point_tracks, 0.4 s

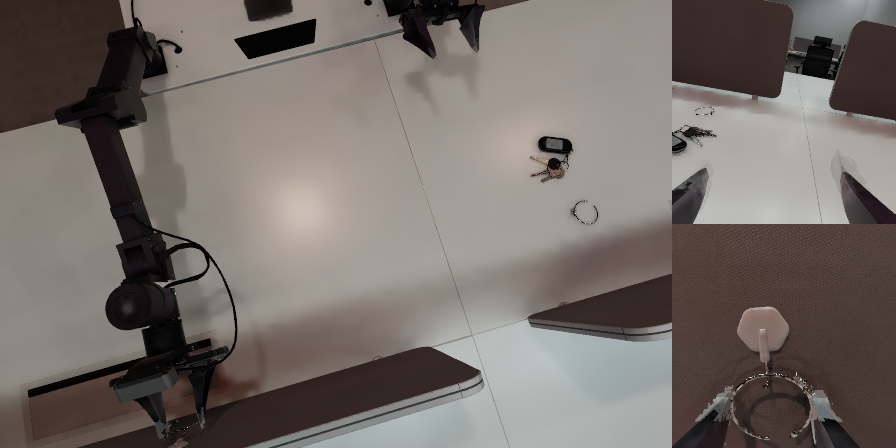R -228 288 583, 27 95 -15, -96 27 -5, 53. L 224 -332 746, 30 94 -18, -94 25 -23, 88. Camera 829, 0 -19 -98
0: (165.1, 337.9, 0.601)
1: (205.9, 411.2, 0.585)
2: (157.7, 425.7, 0.581)
10: (432.3, -3.7, 0.768)
11: (428.6, 53.5, 0.734)
12: (478.3, 44.9, 0.759)

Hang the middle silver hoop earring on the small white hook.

0: (166.7, 342.5, 0.600)
1: (206.5, 416.1, 0.585)
2: (161.6, 429.8, 0.581)
